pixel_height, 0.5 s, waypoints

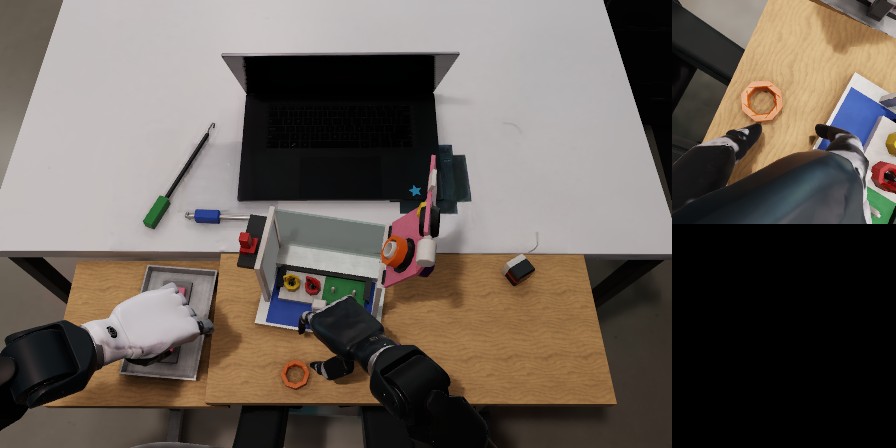R -40 839 229, -47 88 -10, -36 -9 93, 46, tips 11 88 164, 12 153 178, -5 101 117, -19 108 113, -38 117 110. L -215 776 219, 0 100 0, 89 0 46, 52, tips 10 96 159, 11 167 162, 26 112 111, 34 109 111, 57 108 108. Camera 880, 0 88 47, 100 0 0

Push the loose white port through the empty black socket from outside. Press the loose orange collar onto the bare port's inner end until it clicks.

R332346086521522525506t500501500i500500500r500500500 L259352050501504497505t500500500i500500500
